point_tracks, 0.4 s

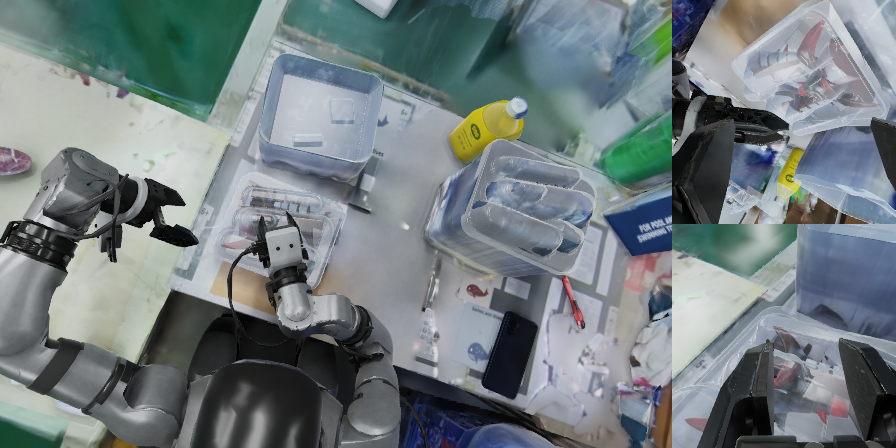R -103 -7 726, -27 -82 51, 96 -21 18, 36. L -233 -5 662, 49 31 81, -43 -72 54, 76. Camera 843, 16 -18 -97
0: (290.5, 282.7, 0.665)
1: (258.9, 223.4, 0.721)
2: (291.6, 216.7, 0.731)
10: (115.0, 192.1, 0.564)
11: (178.4, 199.6, 0.687)
12: (193.3, 244.2, 0.636)

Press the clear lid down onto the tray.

0: (327.6, 278.8, 0.662)
1: (297.3, 224.0, 0.729)
2: (310.2, 220.1, 0.734)
10: (115.1, 192.1, 0.564)
11: (178.5, 199.6, 0.688)
12: (193.5, 244.4, 0.635)
